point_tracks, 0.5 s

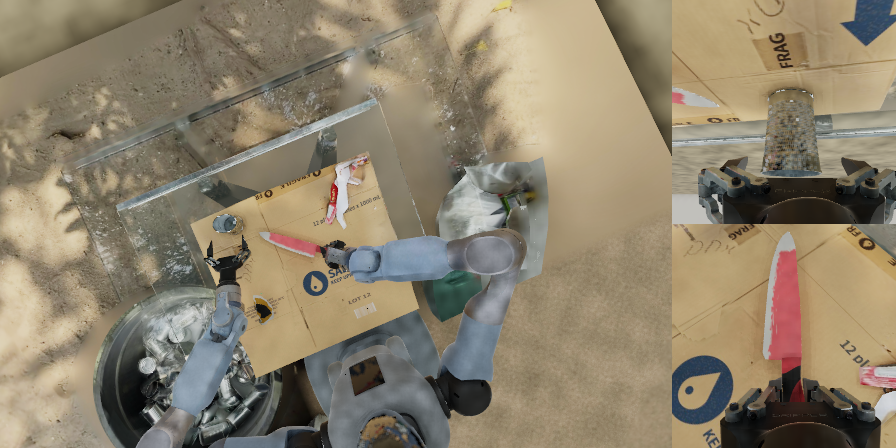R -40 91 1328, -41 -7 91, 27 -96 5, 23. L -360 45 1278, -17 -82 54, -98 20 -1, 103. Camera 1380, 0 -5 -100
0: (339.0, 255.5, 1.219)
1: (322.7, 256.5, 1.327)
2: (326.1, 244.4, 1.329)
10: (228.0, 269.7, 1.213)
11: (209.1, 241.4, 1.277)
12: (245.5, 233.9, 1.278)

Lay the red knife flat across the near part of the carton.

0: (340.7, 258.2, 1.221)
1: (325.5, 259.2, 1.329)
2: (325.8, 253.4, 1.330)
10: (228.0, 269.7, 1.213)
11: (209.0, 241.4, 1.278)
12: (245.5, 233.9, 1.278)
